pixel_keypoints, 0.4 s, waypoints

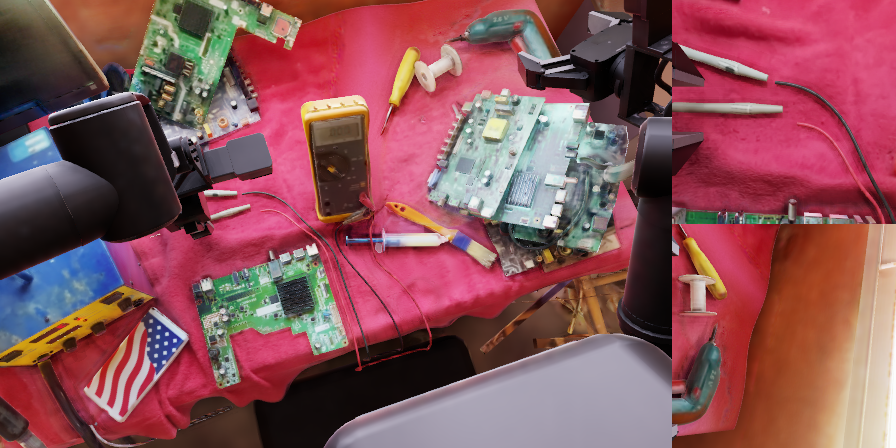R 277 -244 683, -44 -55 71, 85 -50 13, 107. L -200 -13 764, 0 24 97, 32 92 -23, 35. Camera 776, 0 -26 -97

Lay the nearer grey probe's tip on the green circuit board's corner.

L341450509371516507360460508
